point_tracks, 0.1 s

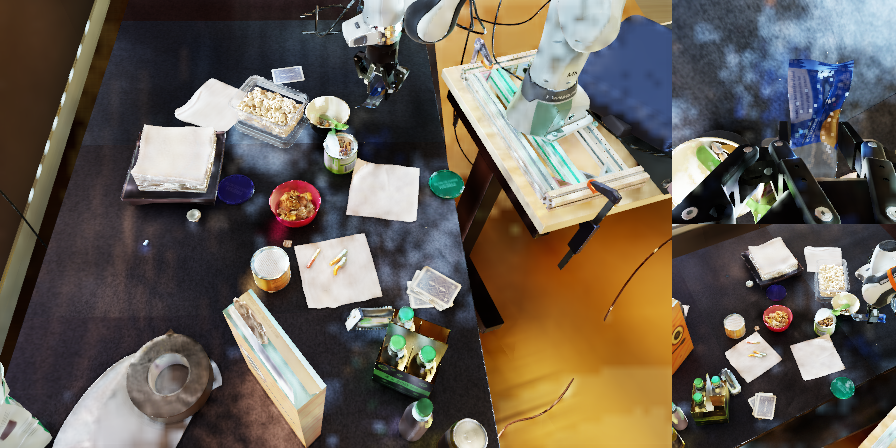R 109 -335 1290, 2 54 84, 85 43 -30, 45. Camera 1016, 1 -54 -84
0: (381.6, 52.0, 1.189)
1: (368.0, 86.6, 1.300)
2: (390.6, 95.7, 1.280)

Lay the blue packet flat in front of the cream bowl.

0: (387.4, 52.9, 1.228)
1: (379.0, 89.5, 1.332)
2: (387.8, 92.6, 1.325)
